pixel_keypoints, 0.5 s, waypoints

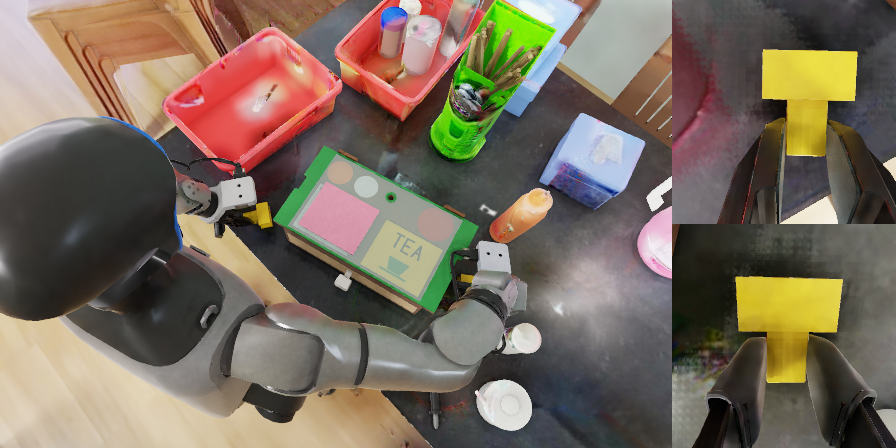R 249 131 793, 0 13 99, 99 15 -2, 20. L -172 -14 847, 52 20 83, 19 92 -34, 20. Camera 809, -1 -35 -94

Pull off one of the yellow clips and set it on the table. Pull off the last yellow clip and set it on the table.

R660614508631607507644610506 L364474503411506507409490501
